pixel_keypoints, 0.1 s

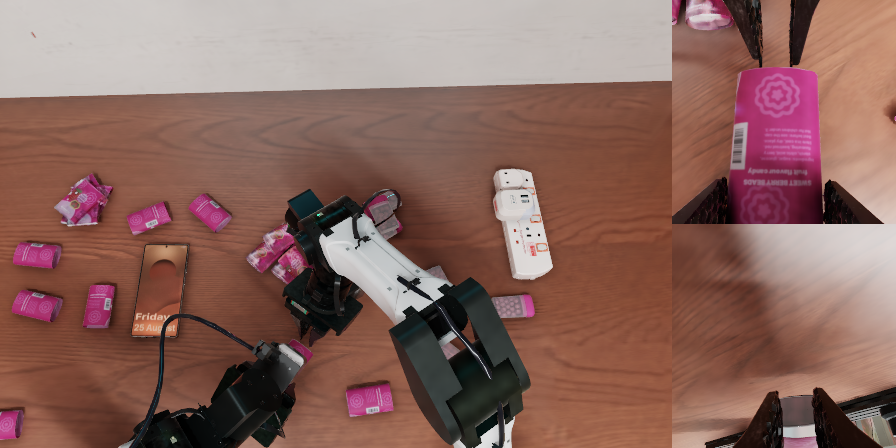R -41 167 856, -27 72 64, 80 54 -26, 17. L -88 230 829, 36 -14 92, 80 55 -23, 42. Camera 920, 0 -42 -91

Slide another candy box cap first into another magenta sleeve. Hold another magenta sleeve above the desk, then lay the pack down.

R515551518477611523518647515 L404789497463755495435717495
